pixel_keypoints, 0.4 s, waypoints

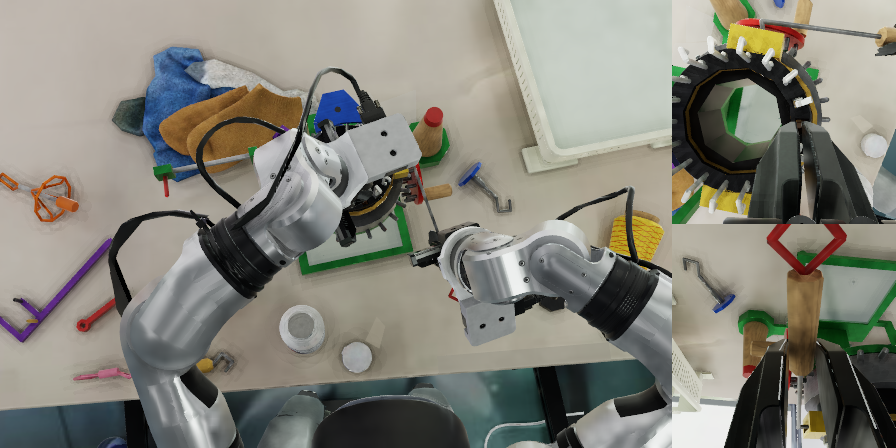R 121 27 760, -12 -7 99, -94 32 -9, 14. L 27 -34 728, 38 8 92, 39 89 -24, 3. Camera 927, 0 -26 -96

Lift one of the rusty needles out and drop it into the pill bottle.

R644557501617535500600543502 L479413457530452465523429463
